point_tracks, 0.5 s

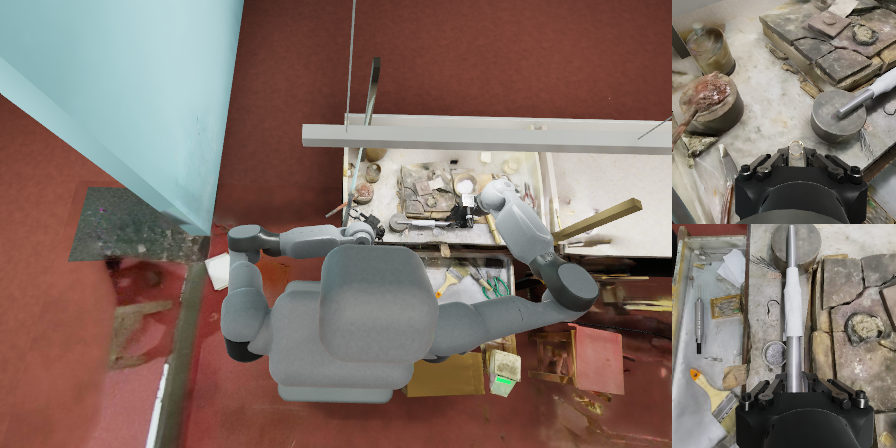R 429 1 1362, -24 31 92, 0 -95 32, 23. L 169 2 1372, 34 -17 92, 80 56 -19, 20. Camera 1312, 1 -32 -95
0: (464.0, 214.0, 1.251)
1: (446.8, 229.5, 1.355)
2: (445.7, 219.1, 1.368)
10: (371.6, 230.5, 1.261)
11: (383.3, 227.5, 1.368)
12: (374.8, 221.7, 1.376)

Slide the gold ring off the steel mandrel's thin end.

0: (463.9, 214.2, 1.253)
1: (446.7, 231.2, 1.354)
2: (445.3, 218.3, 1.371)
10: (371.4, 230.0, 1.262)
11: (384.4, 227.9, 1.368)
12: (373.3, 220.4, 1.378)
